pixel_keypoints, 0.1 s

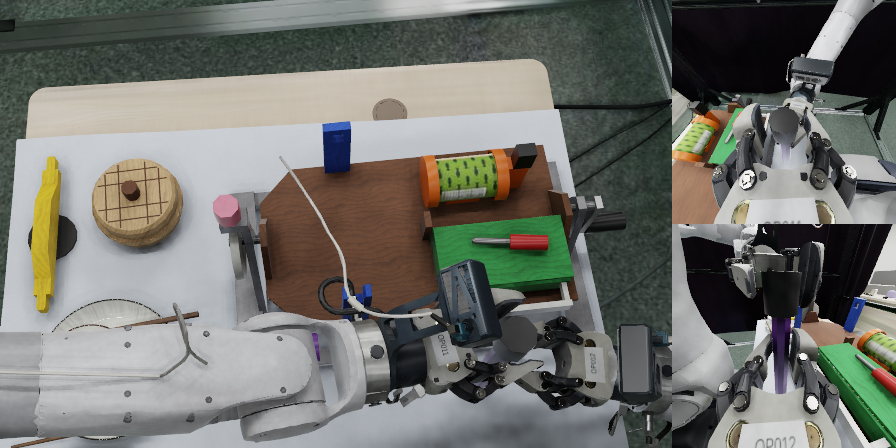R 175 134 814, -97 -19 -15, 12 -92 37, 23. L 182 106 751, 97 -12 23, 20 91 -37, 54. Camera 1014, 0 -37 -93

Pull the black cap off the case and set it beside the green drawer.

R773720500666707505668679495 L571695500694691510684640490
